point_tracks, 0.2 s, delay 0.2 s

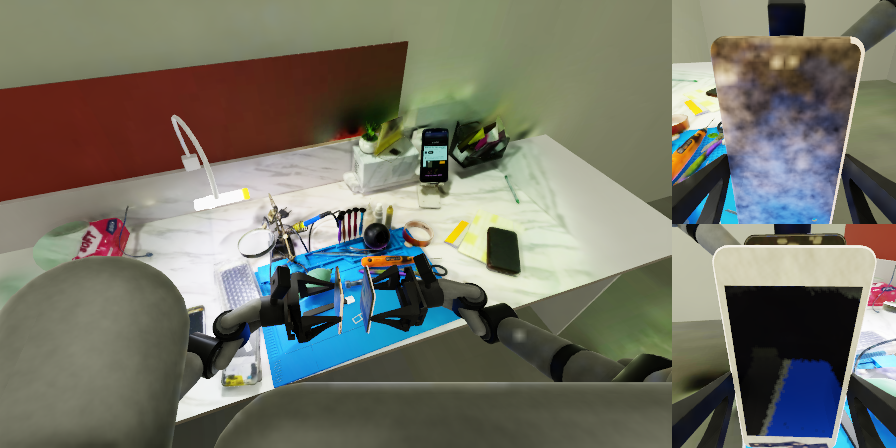R 71 151 650, -99 11 -11, -15 -71 69, 69. L -7 151 638, 99 -10 11, 15 72 -68, 69. Base. Camera 721, 0 -70 -72
0: (430.7, 293.1, 0.663)
1: (377.6, 322.0, 0.620)
2: (367.1, 282.2, 0.681)
10: (269.5, 310.7, 0.625)
11: (336.0, 324.0, 0.607)
12: (329.5, 283.0, 0.668)
base: (0.000, 0.000, 0.000)

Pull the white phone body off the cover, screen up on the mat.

0: (430.7, 292.8, 0.663)
1: (377.1, 319.6, 0.623)
2: (367.6, 283.9, 0.678)
10: (268.4, 311.7, 0.625)
11: (334.7, 324.0, 0.610)
12: (328.4, 284.9, 0.668)
